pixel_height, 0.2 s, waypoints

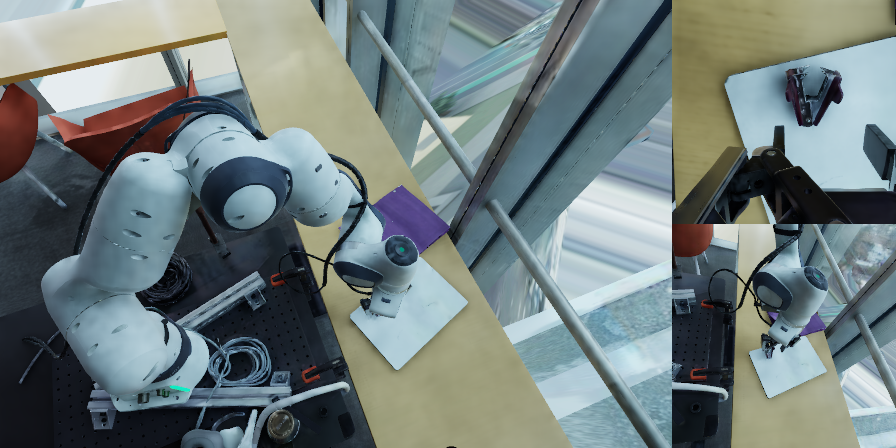R 129 1034 347, 0 100 1, 89 0 46, 60. Camera 1107, 0 86 51, 100 0 0

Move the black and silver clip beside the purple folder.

R379307071499499501499
